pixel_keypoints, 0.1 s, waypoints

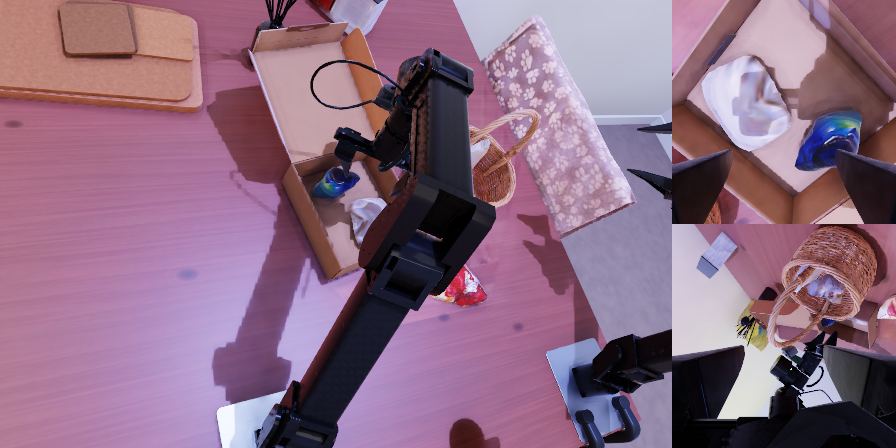R 513 -124 842, -93 -21 29, -20 98 8, 67. L 57 -69 828, -28 47 84, -91 -40 -9, 79. Camera 743, 36 -41 -84

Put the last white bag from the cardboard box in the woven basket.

R871410500807355500795427499 L568385506511441500572457514
